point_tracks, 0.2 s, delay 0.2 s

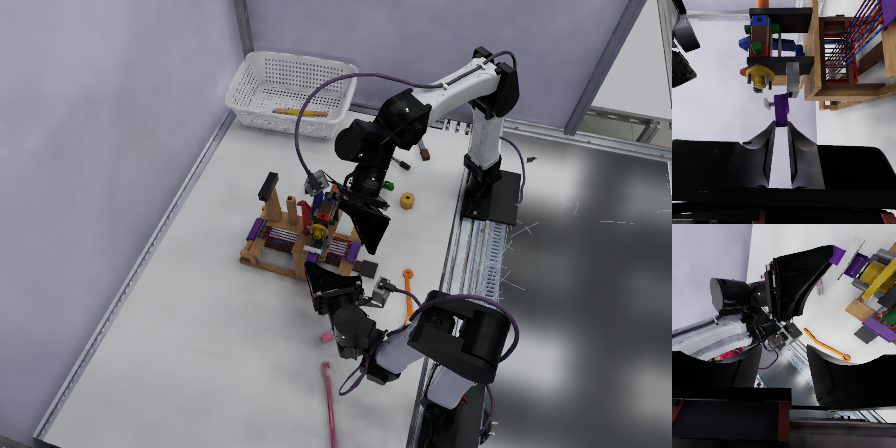R 59 34 979, -31 93 19, -13 -25 96, 64. L -49 93 1038, -25 -79 56, -1 58 81, 16. Camera 1074, -1 -57 -82
0: (386.3, 183.2, 0.956)
1: (370.3, 247.6, 0.939)
2: (362.1, 235.6, 1.019)
10: (326.2, 321.1, 0.970)
11: (312.6, 273.4, 1.052)
12: (312.1, 264.6, 1.023)

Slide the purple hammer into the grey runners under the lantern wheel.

10: (326.5, 321.7, 0.972)
11: (313.1, 272.2, 1.048)
12: (312.7, 267.3, 1.031)
